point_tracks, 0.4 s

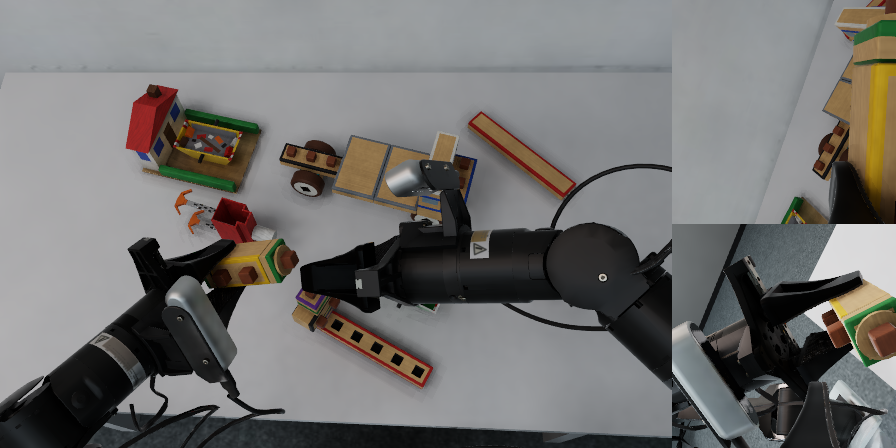R -5 42 537, -88 7 47, 47 -8 88, 50. L -106 41 605, 56 -53 63, 34 85 42, 31. Camera 849, -6 -41 -91
0: (462.2, 266.0, 0.480)
1: (310.4, 277.1, 0.506)
2: (348.3, 265.6, 0.568)
10: (138.4, 344.1, 0.530)
11: (240.7, 285.7, 0.616)
12: (219.9, 244.0, 0.595)

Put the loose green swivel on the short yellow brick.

0: (461.6, 262.7, 0.479)
1: (311.3, 263.5, 0.511)
2: (351.2, 279.6, 0.568)
10: (140.1, 343.9, 0.531)
11: (235.6, 276.2, 0.613)
12: (227.1, 259.7, 0.606)
